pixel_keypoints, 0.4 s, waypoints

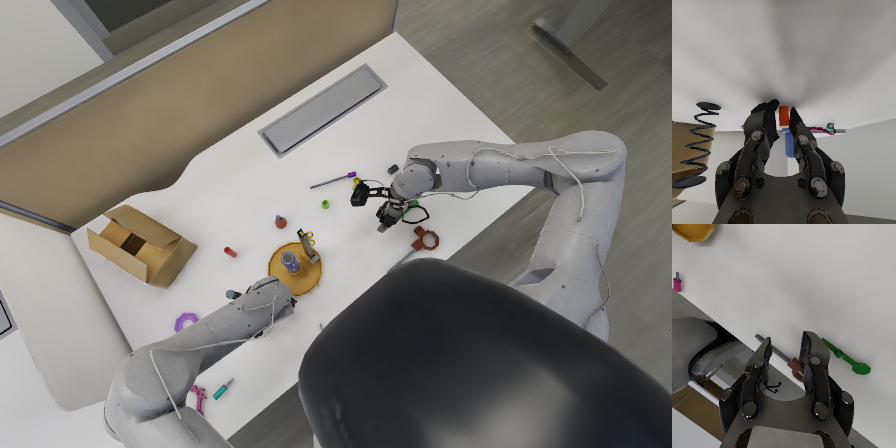R 138 2 966, -26 55 80, 30 -74 61, 39. L -257 299 945, -43 48 76, 47 84 -26, 12. Camera 1007, 0 -30 -95

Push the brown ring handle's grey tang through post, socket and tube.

R571459503558508511570485504 L423637500414658502411648498
